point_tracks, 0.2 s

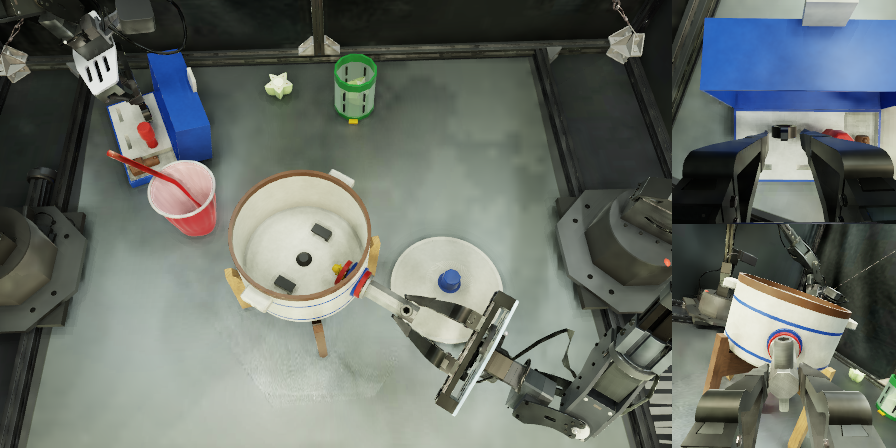R 85 104 641, -85 -47 24, 50 -86 7, 22. L -332 -219 878, 32 30 90, 40 82 -41, 24. Camera 778, 0 -44 -90
0: (498.7, 363.5, 0.612)
1: (398.3, 325.4, 0.639)
2: (415.4, 295.1, 0.642)
10: (80.4, 47.9, 0.770)
11: (138.1, 101.0, 0.869)
12: (131.5, 81.9, 0.887)

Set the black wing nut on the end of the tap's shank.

0: (498.9, 363.5, 0.612)
1: (403.0, 317.4, 0.640)
2: (411.1, 302.9, 0.641)
10: (83.8, 52.6, 0.778)
11: (140.7, 104.5, 0.877)
12: (134.1, 85.6, 0.895)
